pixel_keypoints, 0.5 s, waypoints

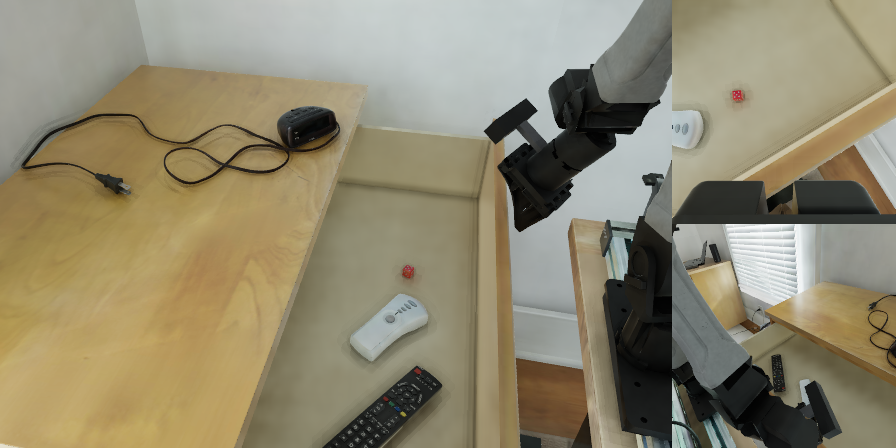R 286 2 856, -39 45 81, 67 -47 58, 0. Camera 476, 0 -78 -63

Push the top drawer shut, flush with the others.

R724441506666504505672495505
